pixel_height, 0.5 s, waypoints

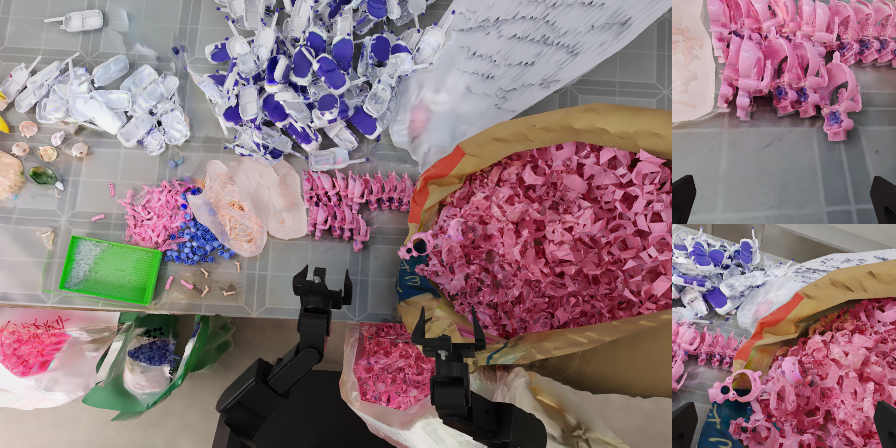R 235 1170 -32, 5 28 96, 96 -28 3, 99. L -24 1395 62, 15 62 77, 99 -10 -11, 99. Camera 1509, 0 99 13, 100 0 0

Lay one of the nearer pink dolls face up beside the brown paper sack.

L356274114490497523500
